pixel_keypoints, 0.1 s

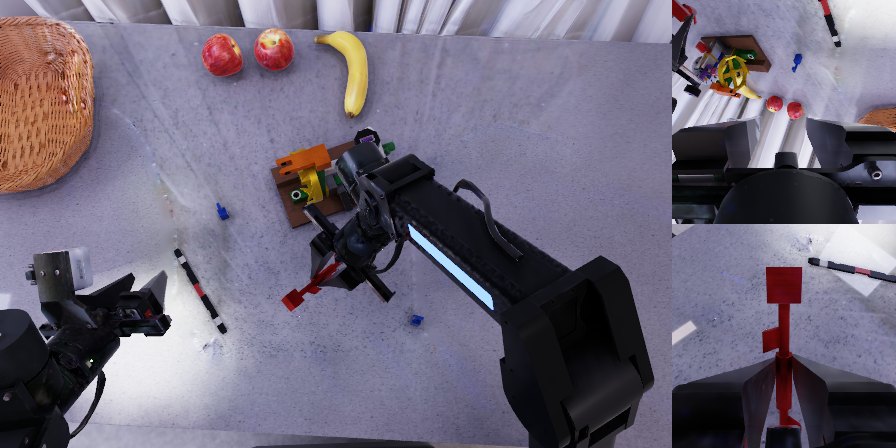R -24 80 689, -51 54 68, -65 -75 10, 13. L -235 71 568, 23 -53 82, -94 11 33, 47. Camera 766, 0 -34 -94

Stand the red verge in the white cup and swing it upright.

R545506502488578475482559478 L282638487336567503368551502
